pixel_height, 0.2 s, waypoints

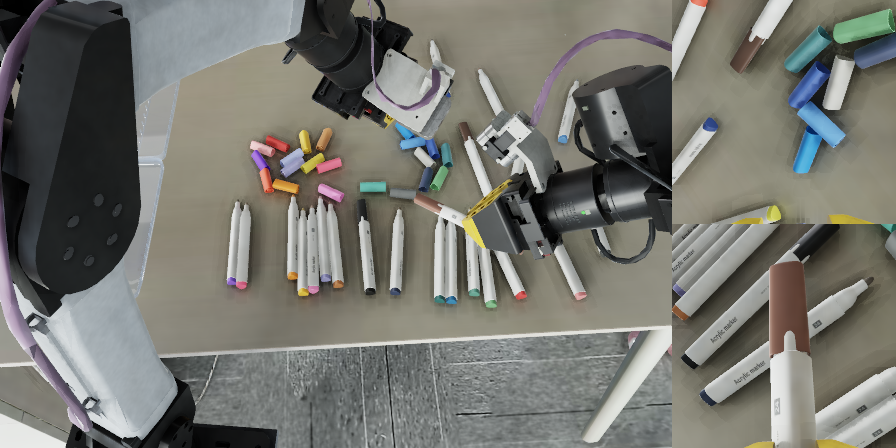R 125 521 322, -75 63 20, 51 36 78, 11. L 45 471 452, 47 84 26, -54 51 -67, 18. Camera 606, -4 85 53, 100 4 0

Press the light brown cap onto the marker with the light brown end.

R405259064524458491489 L358107106475501525499
